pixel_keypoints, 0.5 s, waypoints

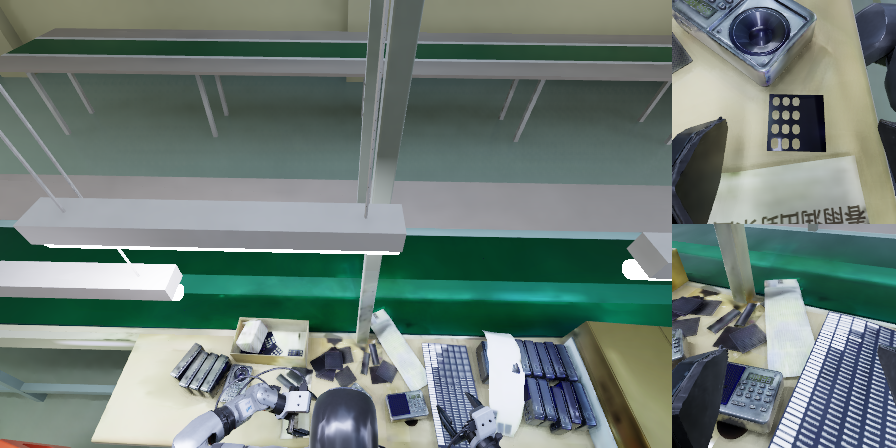R 299 453 838, -37 -46 81, 92 -25 29, 80. L -66 526 908, 76 51 41, -10 71 -70, 80. Camera 1073, 0 -69 -72

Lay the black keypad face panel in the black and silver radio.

L440767497473817497479757497
